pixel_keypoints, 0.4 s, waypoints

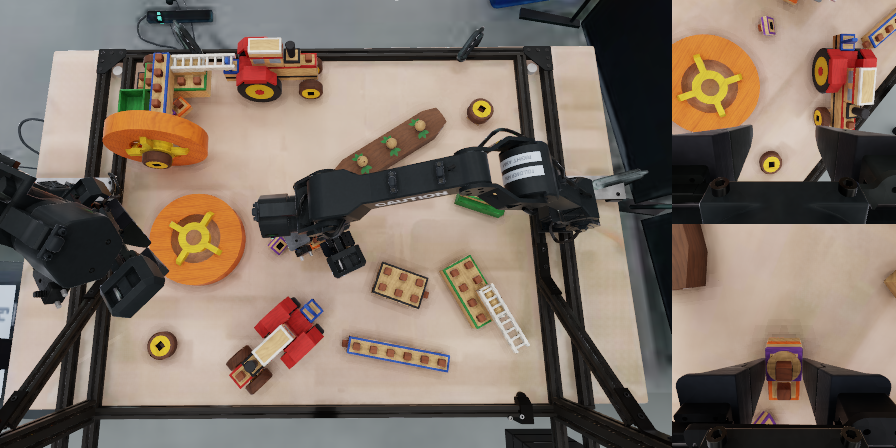R -11 14 773, 0 20 98, 42 89 -18, 31. L -246 43 529, 29 30 91, 63 65 -42, 51. Camera 805, 0 -20 -98

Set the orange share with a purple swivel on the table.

R495494513492506508497519515 L237508500330577498305520502
